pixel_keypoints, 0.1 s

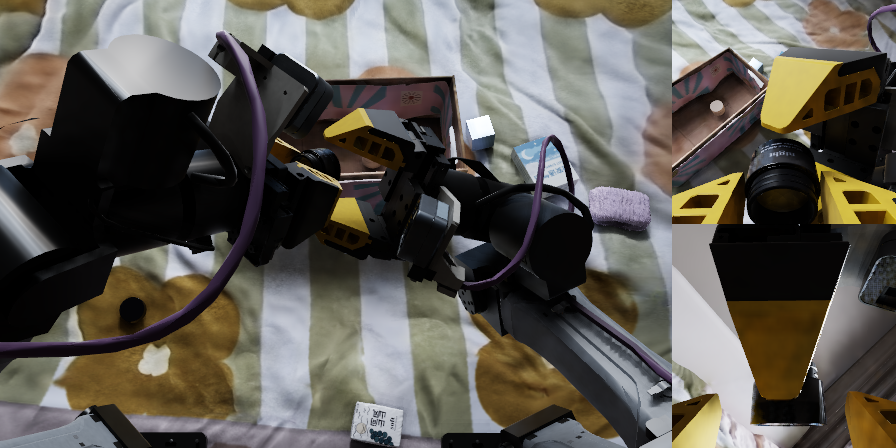R -9 -40 491, -92 -17 -35, 33 -81 -48, 59. L -23 -40 480, 64 -19 75, 69 57 -45, 34. Camera 865, 1 -38 -93

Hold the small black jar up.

R614468500474489502507360498 L344457490491444492451396486
